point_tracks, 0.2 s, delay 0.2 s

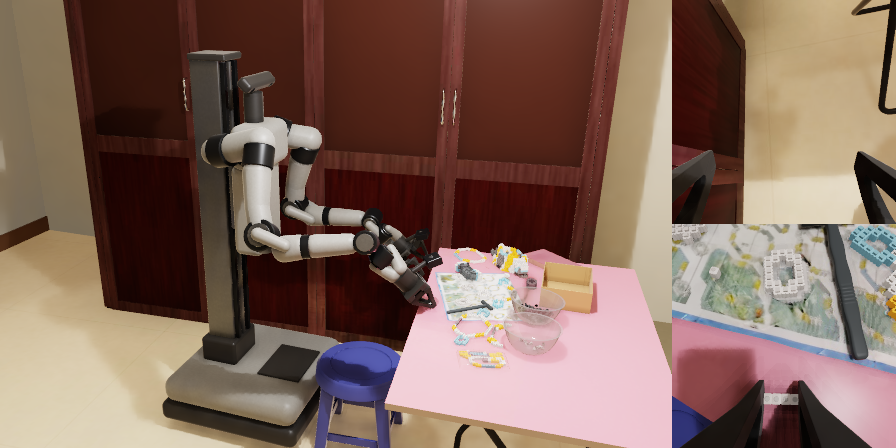R 257 213 1769, 69 61 39, 22 34 -92, 21. L 304 143 2257, 74 67 12, -33 50 -80, 89. Base. Camera 820, 0 -94 -34
0: (402.1, 276.9, 1.722)
1: (428.2, 299.2, 1.788)
2: (433.5, 306.0, 1.750)
10: (398.8, 242.4, 2.243)
11: (420.4, 274.4, 2.213)
12: (427.4, 256.9, 2.301)
base: (0.000, 0.000, 0.000)

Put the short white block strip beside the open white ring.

0: (409.4, 259.6, 1.735)
1: (436.2, 283.5, 1.794)
2: (440.3, 288.9, 1.762)
10: (398.9, 242.5, 2.243)
11: (420.5, 274.4, 2.213)
12: (427.4, 256.9, 2.300)
base: (0.000, 0.000, -0.001)
